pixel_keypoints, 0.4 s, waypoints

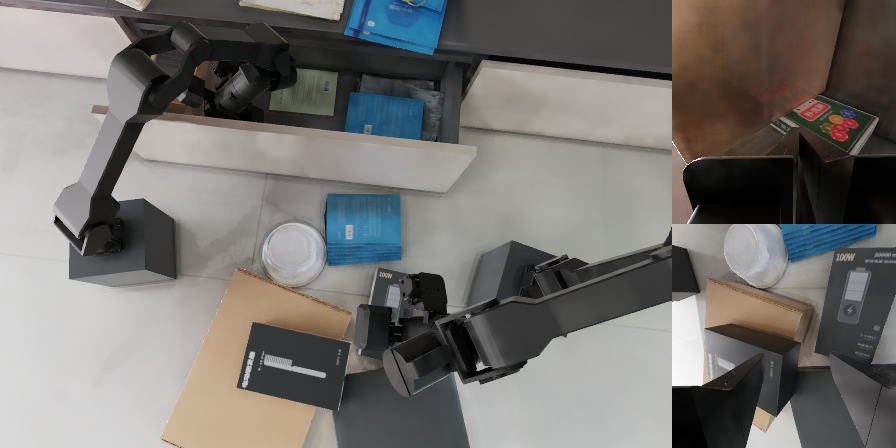R 85 166 700, -43 10 90, 90 17 41, 49. L -277 -215 915, -71 33 62, 69 23 68, 0. Camera 970, 1 -23 -97

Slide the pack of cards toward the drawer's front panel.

R598667500532649498570654501 L411306492384353495375348496
